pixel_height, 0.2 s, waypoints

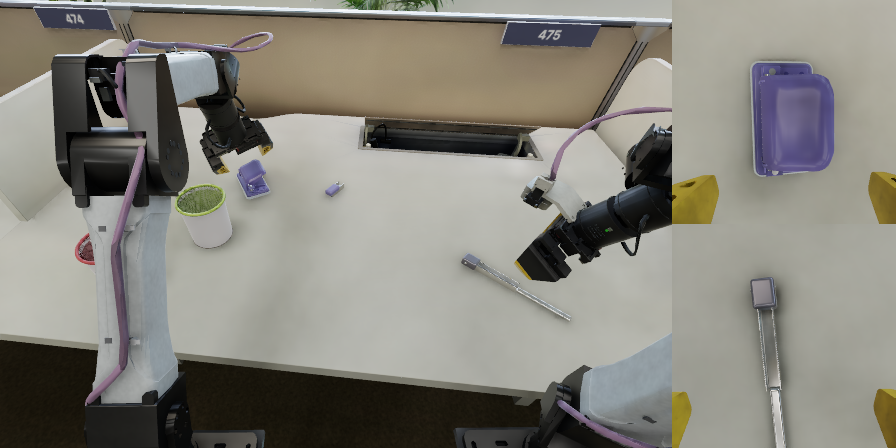R 326 410 363, -34 87 34, 74 3 67, 94. L -201 411 627, 2 91 41, 87 -22 45, 78. Camera 505, 0 70 72, 100 0 0

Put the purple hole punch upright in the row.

R537249095500500500501 L249160074504501502499
